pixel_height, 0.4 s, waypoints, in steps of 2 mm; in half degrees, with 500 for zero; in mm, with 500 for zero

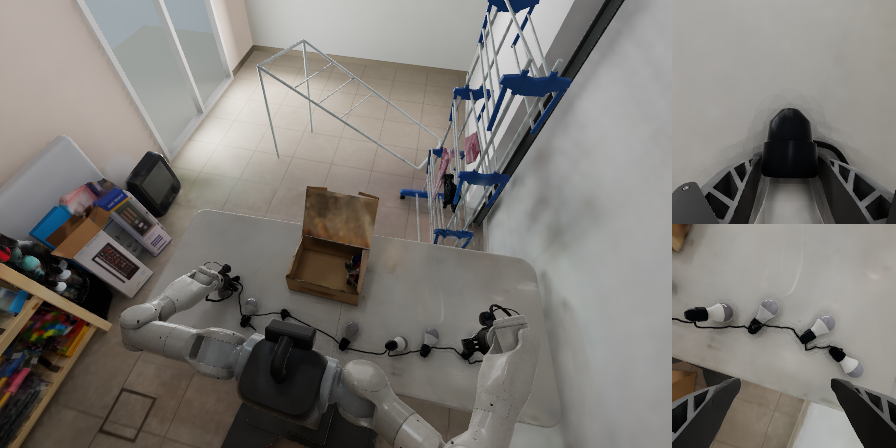R 445 1042 267, 3 98 21, 99 -6 14, 78. L -485 1395 637, 18 91 37, 89 0 -45, 41. Camera 1412, 0 82 58, 100 0 0

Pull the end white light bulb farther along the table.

R478346185500500500501 L232283016500499500459
